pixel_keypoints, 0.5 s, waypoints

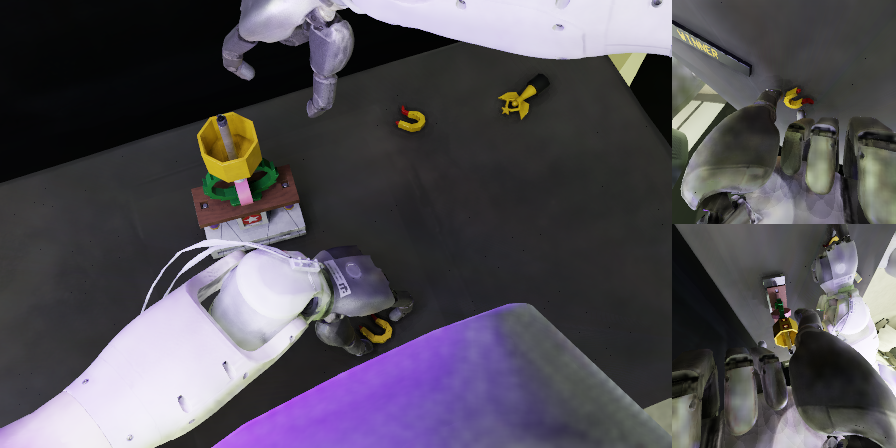R -48 -143 614, -3 48 88, 80 53 -27, 70, tips -38 -55 204, -36 -136 202, -14 -76 99, 6 -79 90, 22 -88 79. L 54 134 779, 19 52 83, 68 -68 28, 41, tips -48 71 198, -44 121 198, -18 73 100, 1 74 93, 22 80 85. Camera 789, 0 -38 -93

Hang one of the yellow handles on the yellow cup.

R447147500417257501490323499t500500500i500500500 L528596505556634503529680505t501503499i500499500r500500500
